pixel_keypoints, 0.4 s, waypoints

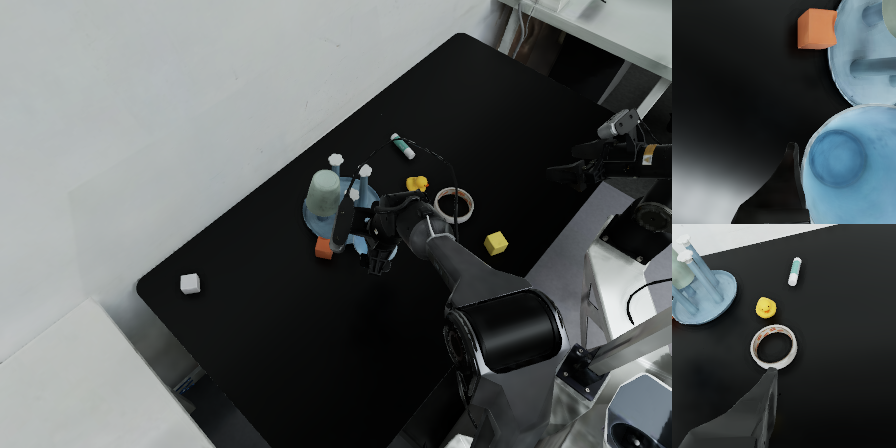R 449 -121 875, -61 -9 79, 72 -47 51, 100. L 71 33 851, -12 22 97, 22 -95 24, 71. Camera 885, 0 -52 -86

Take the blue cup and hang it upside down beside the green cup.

R769371479689416460715410485 L556489431553449428556515461
